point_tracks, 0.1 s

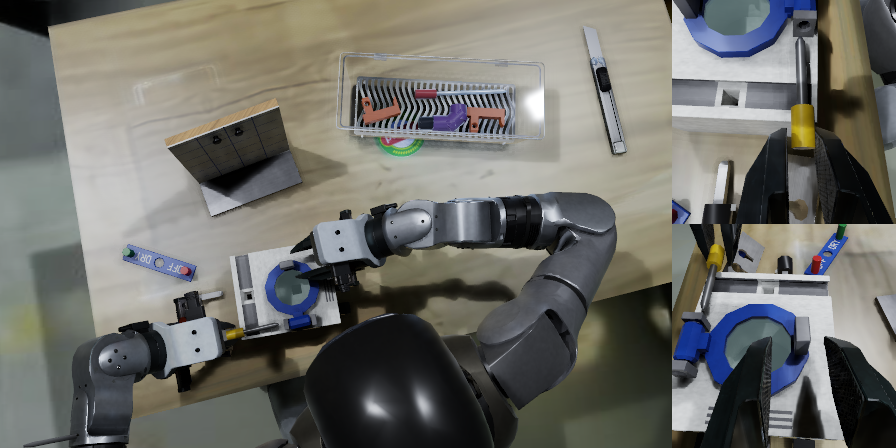R -44 51 839, -85 28 44, -23 -96 17, 27. L -135 143 846, 68 -5 74, 23 96 -14, 12. Camera 931, 0 -17 -99
0: (384.2, 238.4, 0.786)
1: (305.4, 281.6, 0.835)
2: (297.4, 245.8, 0.843)
10: (148.9, 353.7, 0.758)
11: (233.8, 347.5, 0.844)
12: (228.7, 322.8, 0.848)

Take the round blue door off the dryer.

0: (379.9, 239.6, 0.791)
1: (302.2, 281.3, 0.843)
2: (294.7, 246.4, 0.850)
10: (148.9, 353.7, 0.758)
11: (232.8, 342.7, 0.845)
12: (229.6, 327.4, 0.847)
